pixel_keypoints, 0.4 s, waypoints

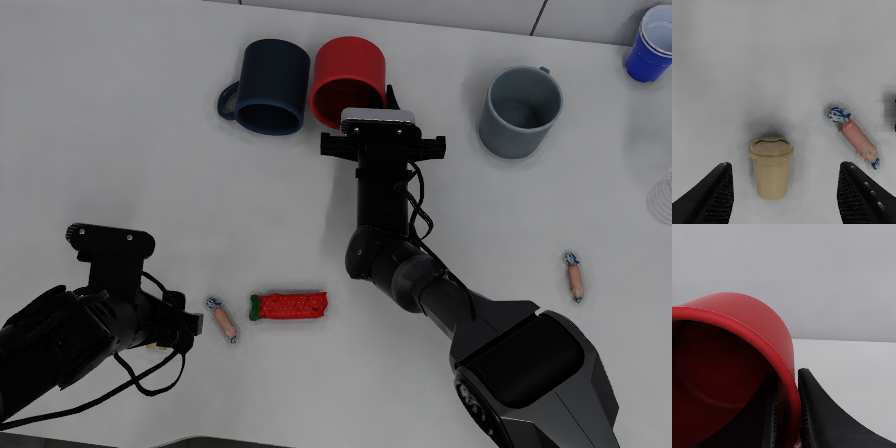R 57 -153 899, 3 -87 50, 100 3 -1, 9. L -198 91 795, 7 2 100, 99 10 -8, 52. Camera 874, 0 -33 -95

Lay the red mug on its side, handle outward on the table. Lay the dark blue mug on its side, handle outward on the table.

R542438515535312508552313508 L267678501336668503275656499
